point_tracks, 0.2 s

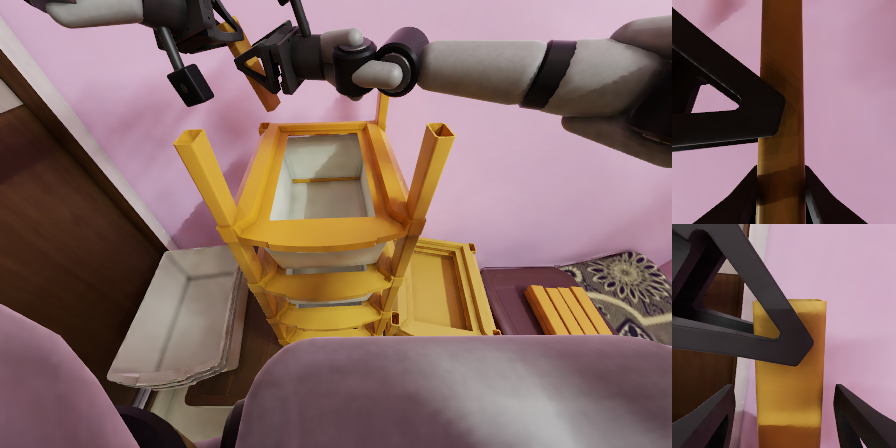R -140 -274 389, -94 -21 28, 33 -79 51, 52. L -162 -295 370, 46 -30 83, -88 -5 47, 20. Base. Camera 721, -1 -69 -72
0: (317.7, 58.2, 0.355)
1: (239.0, 67.0, 0.371)
2: (261.6, 47.9, 0.407)
10: (144.4, -4.0, 0.270)
11: (223.6, 38.7, 0.379)
12: (240.7, 30.4, 0.360)
base: (0.000, 0.000, 0.000)

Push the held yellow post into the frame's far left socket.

0: (325.3, 57.0, 0.351)
1: (245.6, 65.9, 0.367)
2: (268.0, 46.3, 0.403)
10: (144.9, -3.8, 0.270)
11: (226.6, 37.5, 0.376)
12: (238.1, 31.9, 0.363)
